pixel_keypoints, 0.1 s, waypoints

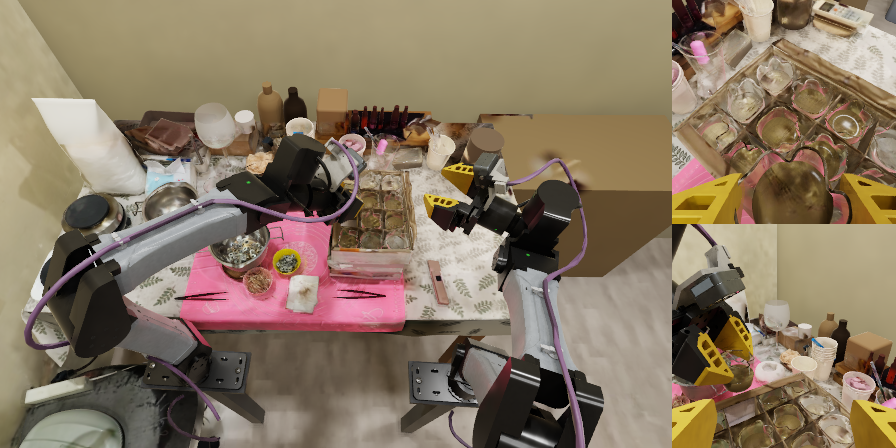R 183 -68 687, -81 -49 32, 58 -69 43, 62. L 24 -60 762, 64 -8 76, 60 66 -44, 44. Camera 840, 0 -55 -84

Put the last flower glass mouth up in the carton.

R666493508592467511612426510 L471466530516467539509459513
